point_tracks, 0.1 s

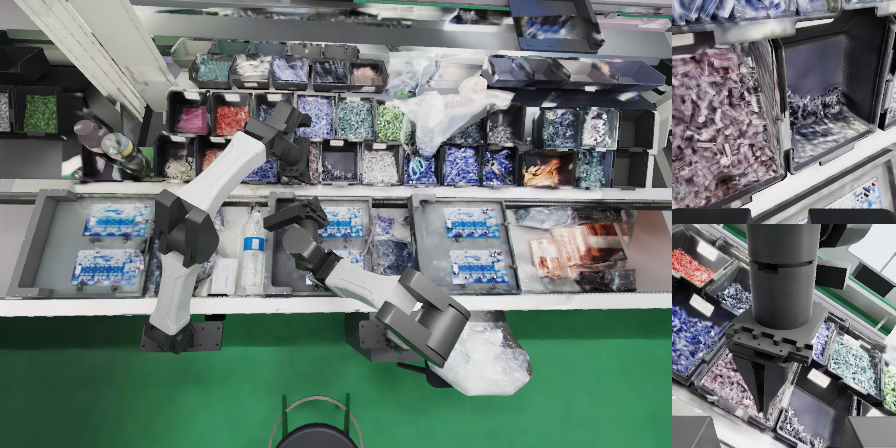R -62 -59 786, -11 -88 47, 87 -31 -37, 24. L -81 -121 847, 41 13 90, 90 10 -43, 3. Camera 956, 6 -31 -95
0: (316.1, 242.8, 0.730)
1: (305.5, 204.5, 0.795)
2: (319.6, 198.9, 0.778)
10: (283.2, 169.0, 0.739)
11: (310.9, 181.7, 0.842)
12: (303.9, 181.4, 0.852)

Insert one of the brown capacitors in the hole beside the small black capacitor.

0: (318.7, 247.3, 0.729)
1: (311.1, 206.8, 0.791)
2: (324.6, 201.9, 0.770)
10: (283.5, 165.0, 0.708)
11: (315.1, 180.3, 0.805)
12: (309.0, 181.3, 0.815)
